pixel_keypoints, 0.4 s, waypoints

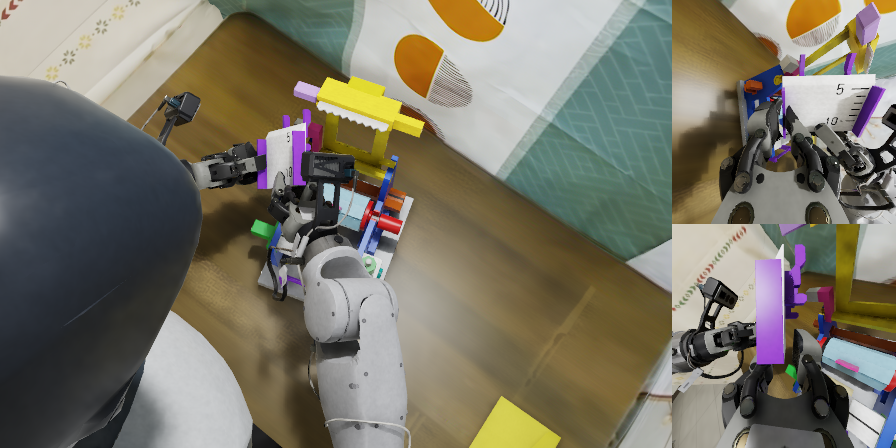R -72 -66 967, -38 -71 60, 84 1 54, 20. L -119 -94 1004, 82 -25 52, 53 0 -85, 4. Camera 1105, 0 -33 -94

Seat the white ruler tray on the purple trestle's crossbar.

R478515504443427509455428498 L349433498425407502419409498
